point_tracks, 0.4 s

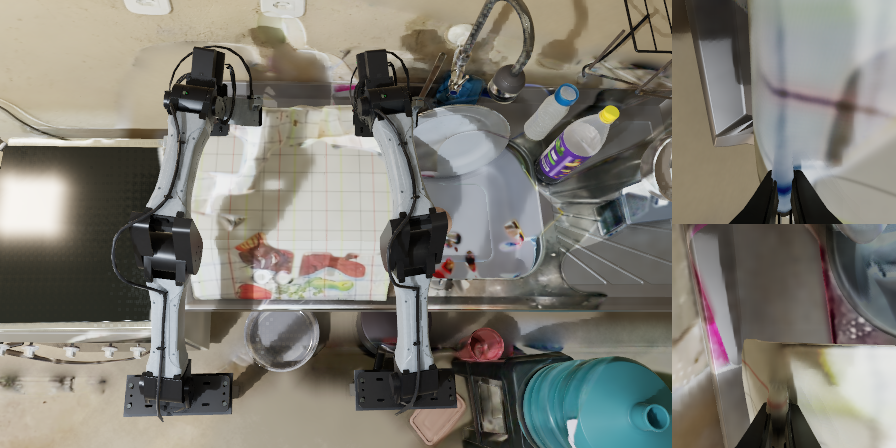R 65 -238 1157, -7 -14 99, -1 99 14, 9. L -253 -237 1137, -8 -15 99, -1 99 15, 9. Camera 1148, 7 -30 -95
0: (373.7, 109.8, 1.039)
1: (366.0, 107.1, 1.155)
2: (365.7, 120.6, 1.159)
10: (208.2, 108.6, 1.019)
11: (217.0, 119.1, 1.139)
12: (216.6, 105.3, 1.135)

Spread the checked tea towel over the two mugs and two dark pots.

0: (373.6, 109.6, 1.039)
1: (366.0, 102.4, 1.154)
2: (365.6, 125.0, 1.161)
10: (207.4, 108.6, 1.017)
11: (216.3, 123.5, 1.139)
12: (216.0, 100.7, 1.131)
